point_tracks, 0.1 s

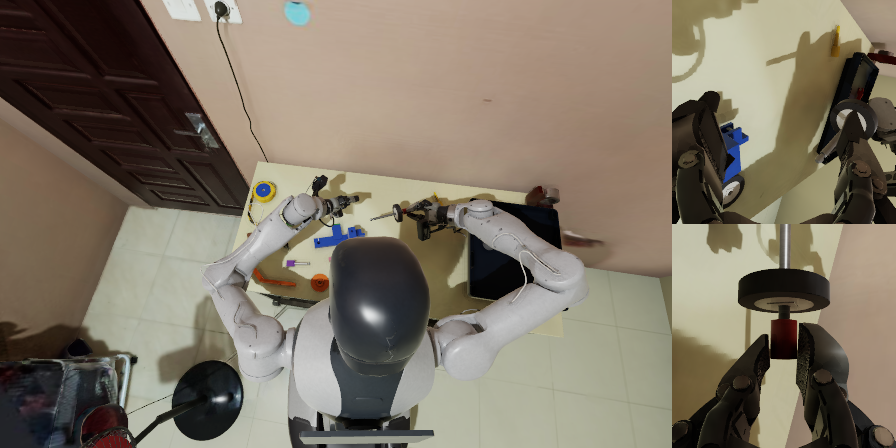R 270 -46 1143, -81 -9 57, -19 -89 -42, 20. L 50 -76 1169, 69 -13 71, 62 -41 -67, 82. Camera 1227, -1 -34 -94
0: (441.7, 213.9, 1.074)
1: (409.5, 216.4, 1.151)
2: (408.4, 206.6, 1.135)
10: (326.7, 206.7, 1.083)
11: (358.2, 197.6, 1.134)
12: (340.8, 209.9, 1.203)

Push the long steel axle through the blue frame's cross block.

0: (441.8, 213.8, 1.073)
1: (409.2, 213.9, 1.146)
2: (408.7, 209.0, 1.137)
10: (326.5, 201.0, 1.080)
11: (357.0, 196.4, 1.146)
12: (337.1, 208.5, 1.204)
